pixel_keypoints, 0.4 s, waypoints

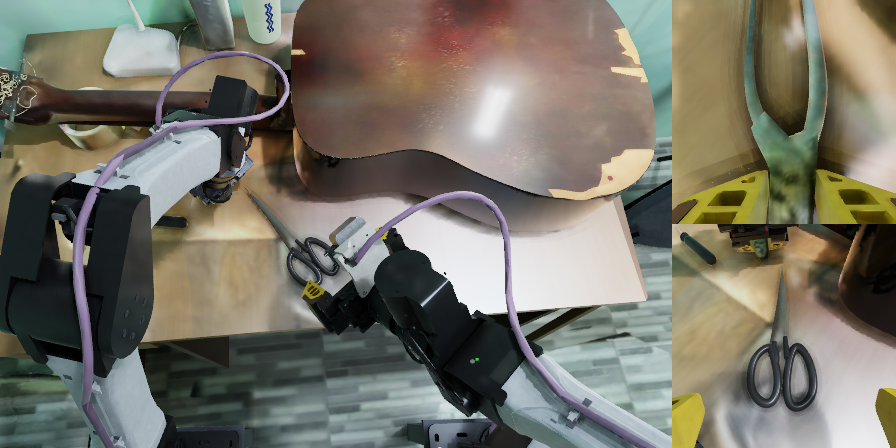R 7 54 630, -57 -35 74, 73 -63 26, 88. L -208 -74 783, -34 8 94, 65 -70 29, 23. Camera 716, 2 -37 -93

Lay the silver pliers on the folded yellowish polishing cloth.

R565626500474603499535521501 L363420416364434426350456429
